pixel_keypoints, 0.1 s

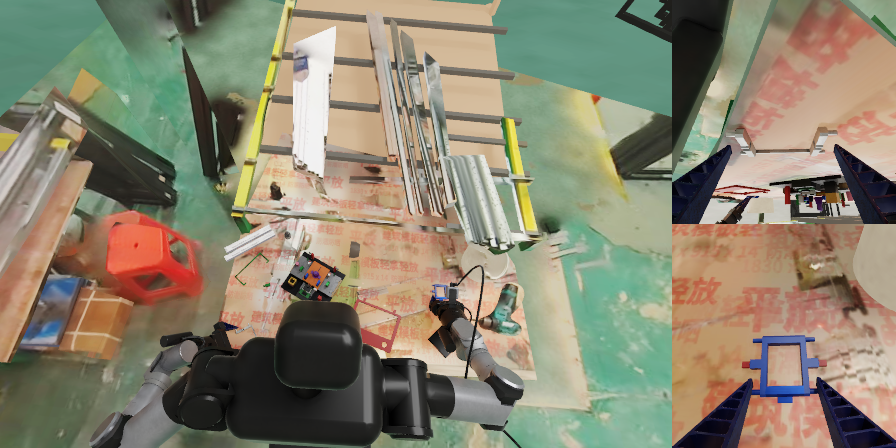R 426 295 1377, 3 -34 94, 100 5 -1, 64. L -360 441 1283, 42 15 89, -46 -81 36, 103. Camera 1379, 1 -42 -91

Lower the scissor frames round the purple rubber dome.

R613635501595608501613609501 L384682507401650508413699505
